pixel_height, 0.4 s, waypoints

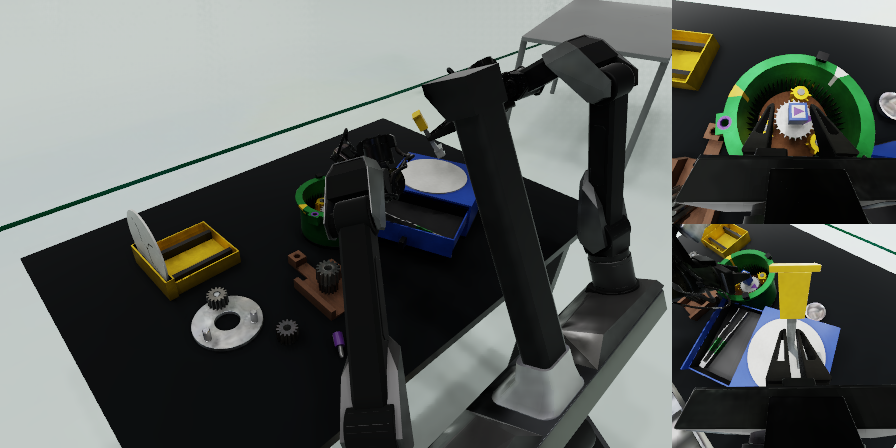R 230 495 1045, -83 55 6, 11 6 99, 10. L -7 591 928, -65 52 55, 64 0 77, 44. Camera 694, 0 59 81, 100 0 0

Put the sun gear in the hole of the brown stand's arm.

R435130210506497510490 L335198095499499500501
